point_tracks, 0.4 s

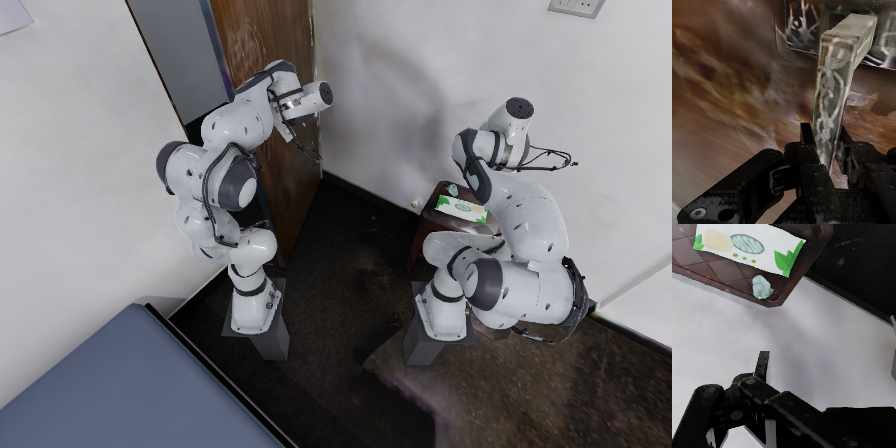R 467 -230 1111, 4 16 99, -100 -1 5, 87. L -257 -417 1201, -68 -7 73, -53 -65 -55, 19. Camera 1144, -2 -62 -78
0: (483.0, 144.6, 0.992)
1: (484.4, 158.7, 1.108)
2: (453.3, 158.6, 1.113)
10: (286.0, 108.0, 1.113)
11: (265.0, 109.8, 1.190)
12: (271.6, 118.5, 1.212)

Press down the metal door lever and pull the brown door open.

10: (306.2, 108.5, 1.114)
11: (283.9, 113.6, 1.192)
12: (287.3, 117.9, 1.203)
